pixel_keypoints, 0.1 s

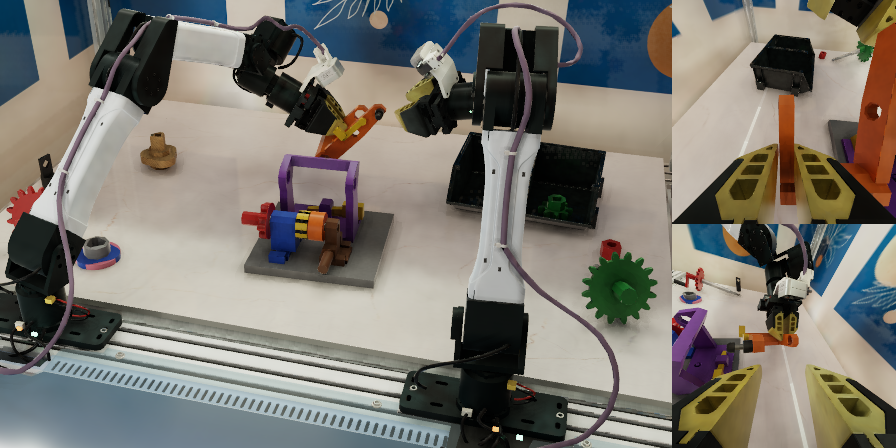R 114 -190 1400, -81 -2 59, 44 -68 59, 43. L 10 -170 1499, 86 48 15, -12 47 -87, 12. Camera 756, 0 -85 -52

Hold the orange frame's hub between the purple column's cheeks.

R623317518548341511562300511 L445307503508354496511346487
